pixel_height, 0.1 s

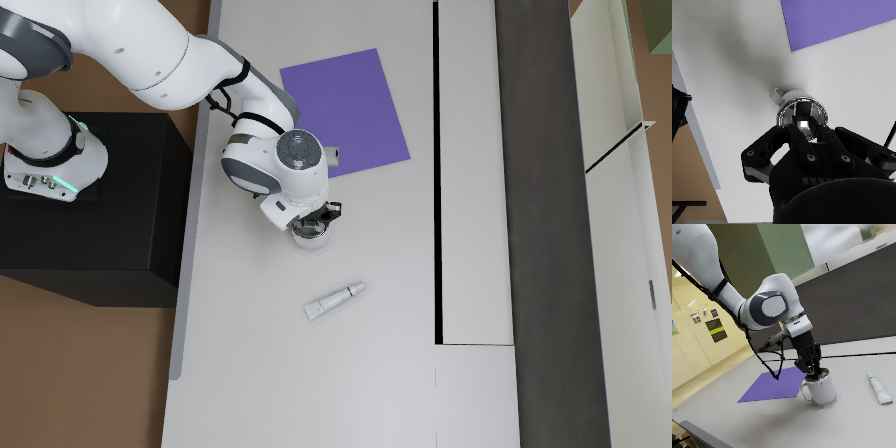R -58 1112 350, 1 100 0, 100 -1 -5, 29. Camera 1210, 0 96 29, 100 0 0

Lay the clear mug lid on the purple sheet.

R310217114501500501472
